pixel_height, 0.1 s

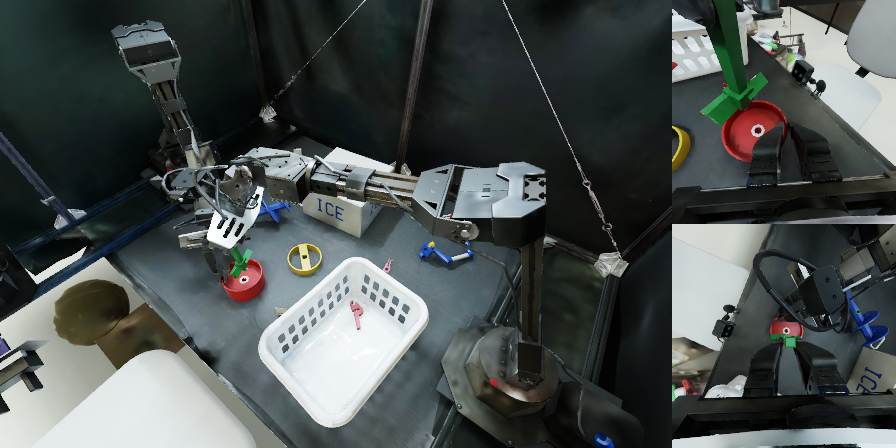R -207 487 406, -41 90 11, 22 -2 97, 11. L -255 611 404, 20 49 -85, -95 -12 -29, 4. Camera 654, 0 73 68, 100 0 0

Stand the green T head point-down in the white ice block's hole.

R230242169500500501489 L223279040502499501496
